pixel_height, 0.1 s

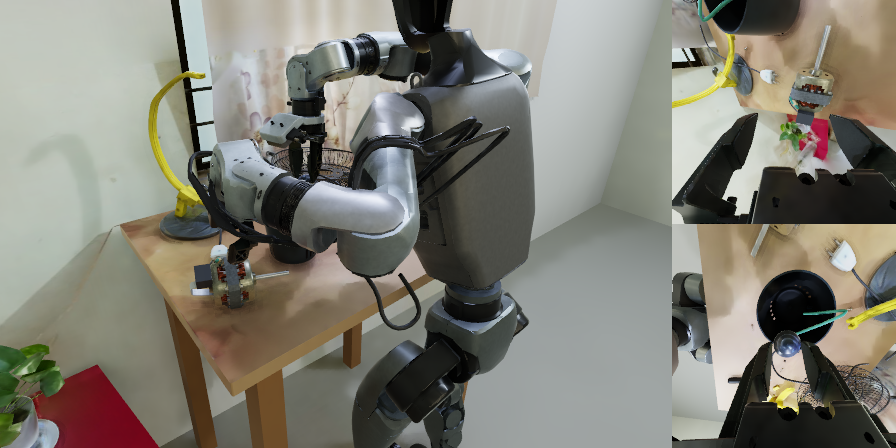R -54 300 744, -4 99 -9, -78 3 62, 30. L -155 322 566, -25 82 52, 32 57 -75, 80. Camera 461, 0 47 88, 100 0 0

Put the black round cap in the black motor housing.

R299173162504503499470 L229234139500500500501
